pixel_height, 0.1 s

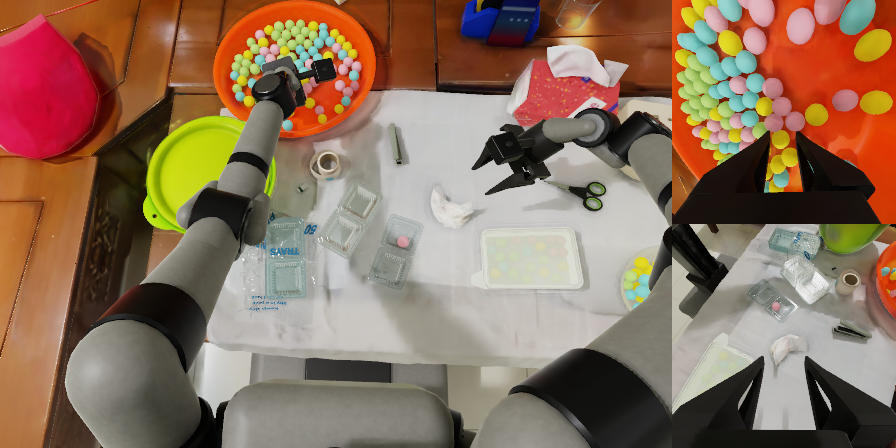R 236 761 307, -62 74 -26, -38 0 93, 49. L -136 880 569, 5 92 39, 28 37 -89, 32. Camera 907, -4 96 28, 100 4 0

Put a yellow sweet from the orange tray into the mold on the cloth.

R485179146500500500501 L290093025498499500501
